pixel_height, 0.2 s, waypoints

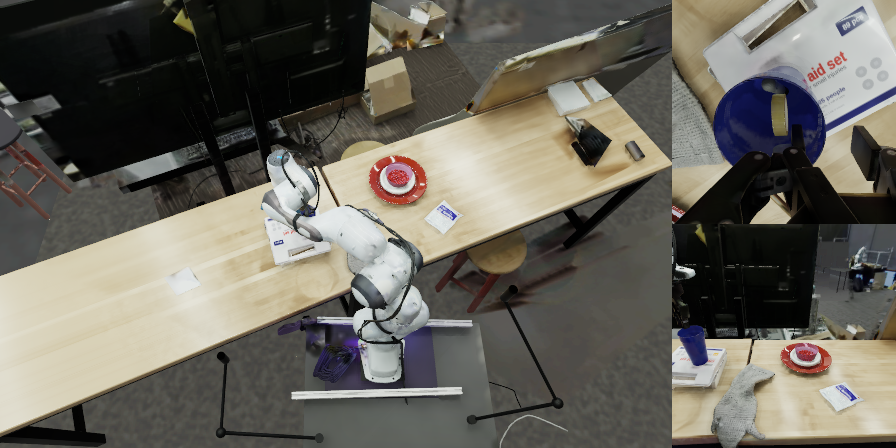R -149 1446 816, 5 100 3, -95 4 30, 40. Camera 1686, 1 89 46, 100 -1 0

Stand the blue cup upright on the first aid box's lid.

R296204315501501501499
